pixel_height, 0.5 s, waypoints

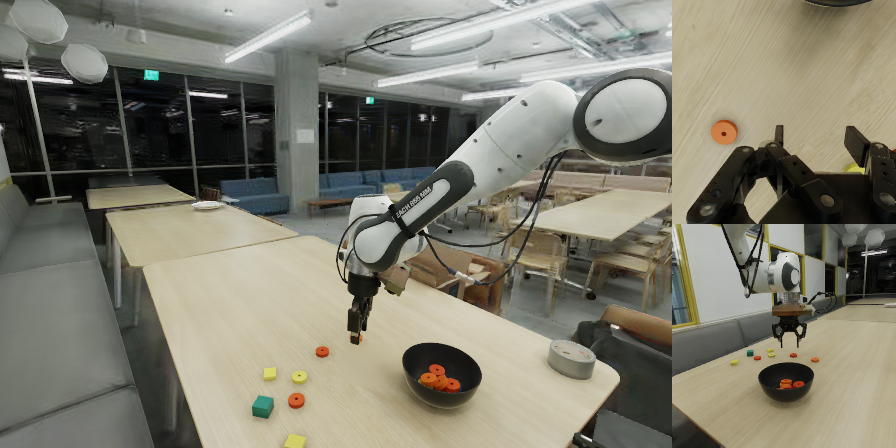R 60 458 714, -4 100 -1, -35 -3 -94, 59. Camera 550, 0 24 97, 100 -1 0

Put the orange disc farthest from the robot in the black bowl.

R323337050502505495499
